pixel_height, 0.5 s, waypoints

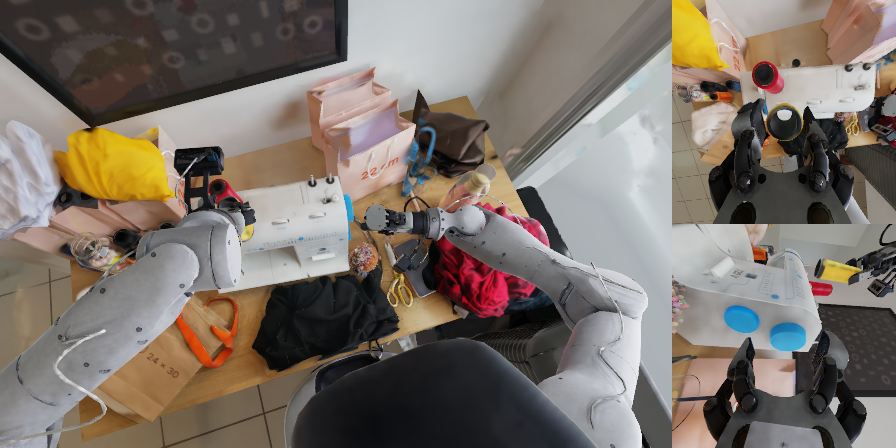R 72 795 270, -100 -1 0, 1 -99 -10, 85. L -192 594 229, -11 81 57, 99 5 13, 47. Camera 1015, 0 95 32, 100 0 0

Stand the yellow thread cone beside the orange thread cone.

R372217203455541503501 L160245369501479505455
